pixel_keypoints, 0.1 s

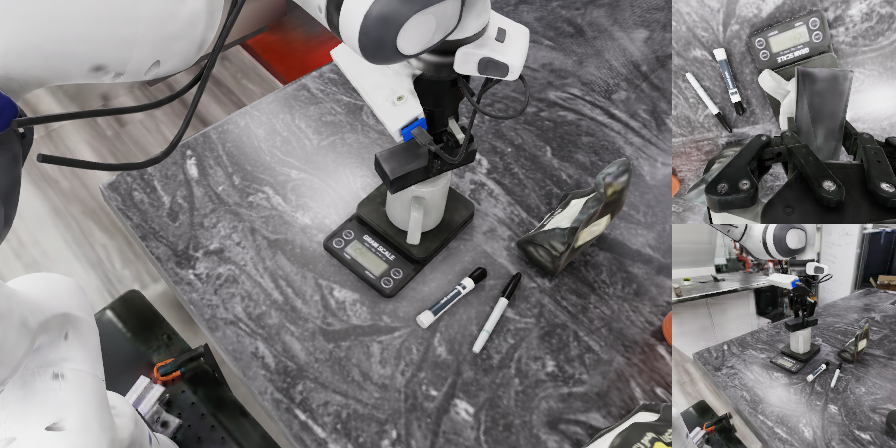R 111 -87 832, 1 58 82, -46 -72 52, 48. Camera 779, 0 -57 -82

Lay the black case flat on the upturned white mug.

R598287497607433488567356506
